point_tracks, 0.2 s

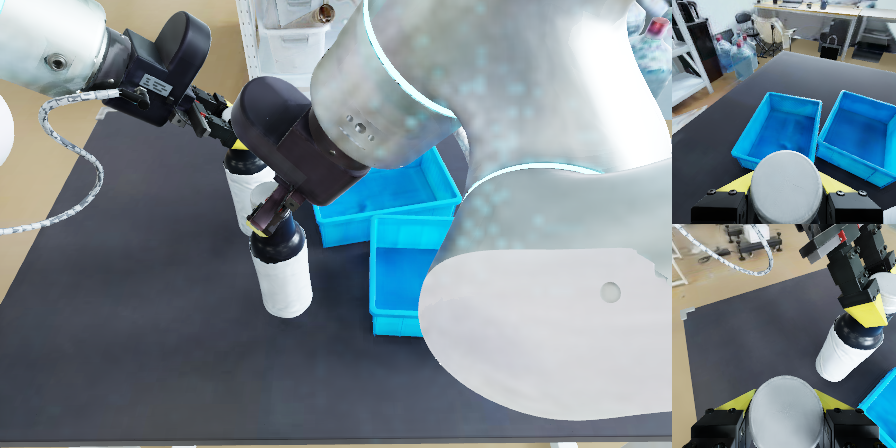R -68 -13 491, -49 36 80, 45 -68 58, 38. L -115 -117 578, 65 23 72, 44 66 -61, 39. Camera 589, -2 -66 -75
0: (325.1, 157.6, 0.396)
1: (256.0, 230.5, 0.474)
2: (285.4, 193.4, 0.508)
10: (151.6, 86.7, 0.491)
11: (250.5, 142.8, 0.560)
12: (235.4, 117.1, 0.596)

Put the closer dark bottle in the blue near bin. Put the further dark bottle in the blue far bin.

0: (328.6, 152.0, 0.392)
1: (268.5, 213.5, 0.482)
2: (278.6, 200.8, 0.494)
10: (153.7, 81.3, 0.489)
11: (247.6, 129.6, 0.569)
12: (242.4, 120.9, 0.581)
